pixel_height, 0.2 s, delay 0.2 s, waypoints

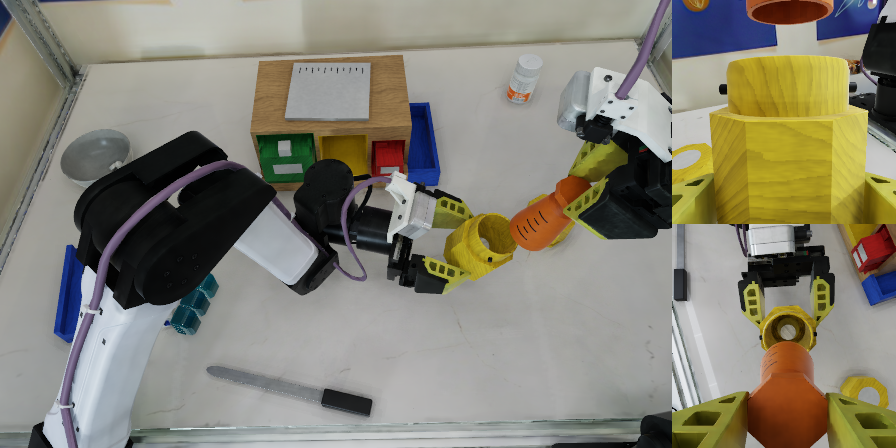R 205 355 254, -51 83 22, 33 -5 94, 36. L 137 512 287, 96 -1 -27, -27 8 -96, 64. Camera 619, -4 84 54, 100 5 0

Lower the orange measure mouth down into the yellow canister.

R558188261506494506464 L467249108500499500460
